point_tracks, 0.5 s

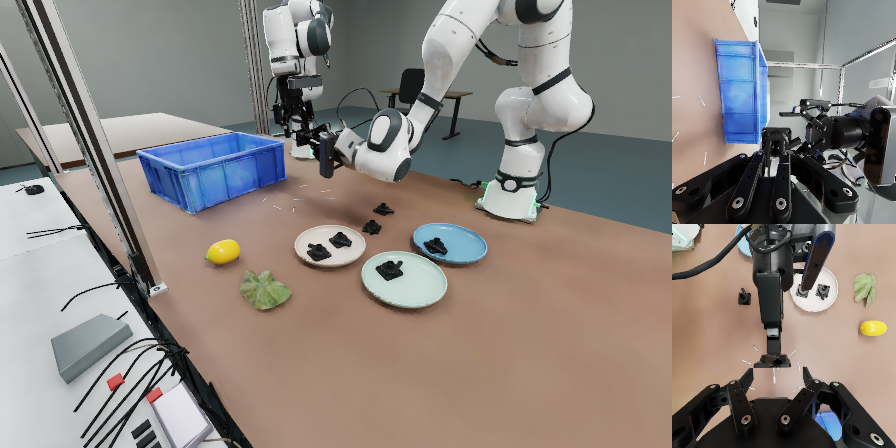R -125 -293 959, 13 92 38, -67 36 -65, 83. L -89 -275 942, -74 -39 55, 4 -84 -54, 18. Camera 479, 0 -87 -49
0: (291.4, 95.9, 0.913)
1: (309.4, 132.8, 0.993)
2: (286.0, 137.9, 0.926)
10: (335.9, 148.4, 0.877)
11: (308.5, 133.4, 0.932)
12: (308.6, 145.1, 0.952)

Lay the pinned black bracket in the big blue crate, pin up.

0: (280.4, 92.6, 0.934)
1: (308.1, 124.8, 0.977)
2: (284.5, 129.6, 0.910)
10: (335.3, 148.9, 0.869)
11: (308.1, 130.8, 0.916)
12: (307.4, 136.9, 0.928)
